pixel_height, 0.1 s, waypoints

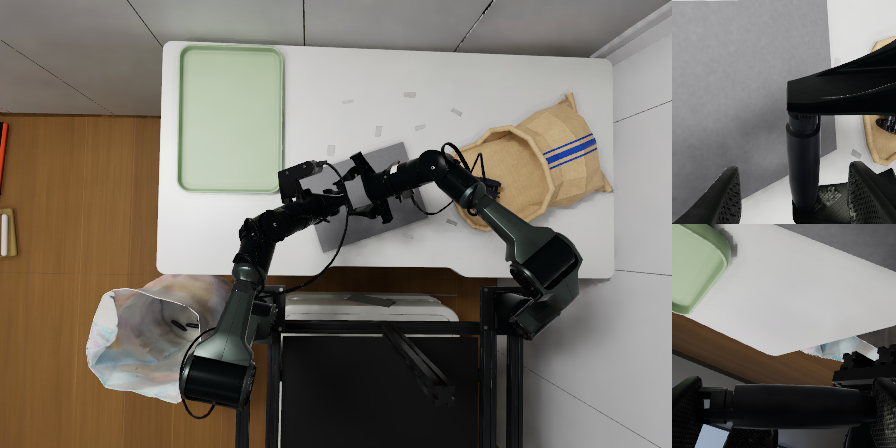R 81 953 96, -72 67 -18, 47 28 -84, 71. L 47 928 89, 57 75 33, 75 -64 17, 43. Camera 1116, 6 100 4, 100 -6 0

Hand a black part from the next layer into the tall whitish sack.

R341196171501499502459 L337197175499500499501
